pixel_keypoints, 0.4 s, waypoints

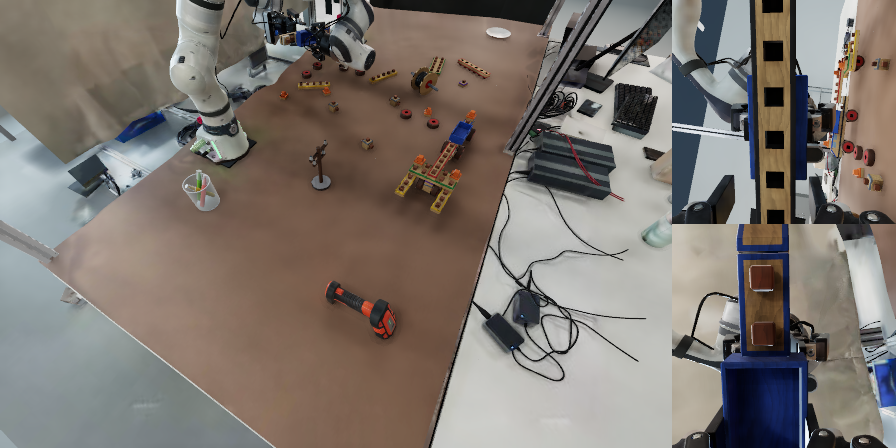R -117 -790 1177, -69 -55 47, -2 66 75, 53. L -142 -843 1222, 70 54 -48, -1 67 74, 55. Camera 765, -2 -56 -83

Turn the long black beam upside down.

R492233500472215513473229488 L455207490471229487471204494
